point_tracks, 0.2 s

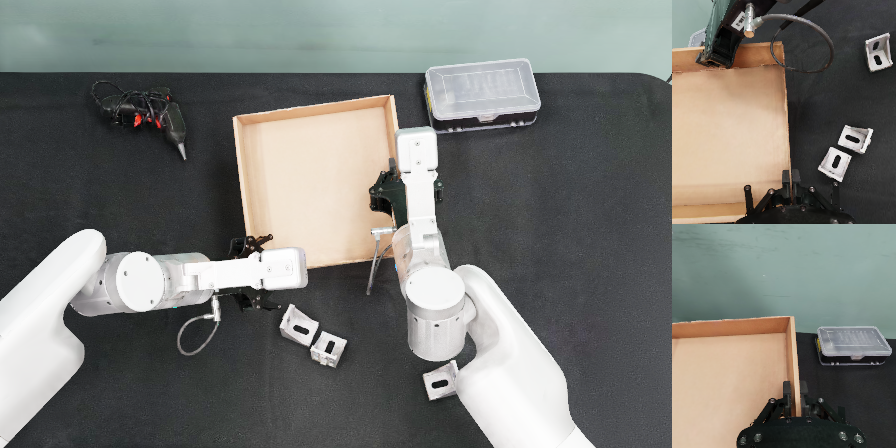R 79 -69 1063, -9 -65 76, 99 -11 2, 9. L -73 59 1056, 59 -1 81, 13 99 -8, 2. Camera 1088, 0 -43 -90
0: (415.1, 231.5, 0.973)
1: (388.0, 169.6, 1.063)
2: (411.4, 167.0, 1.064)
10: (207.6, 278.1, 0.959)
11: (278.0, 281.1, 1.055)
12: (275.8, 263.1, 1.057)

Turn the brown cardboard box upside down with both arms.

0: (418.5, 249.9, 0.962)
1: (394.7, 175.8, 1.042)
2: (413.2, 173.9, 1.042)
10: (207.7, 294.1, 0.952)
11: (278.7, 285.3, 1.048)
12: (276.9, 269.2, 1.047)
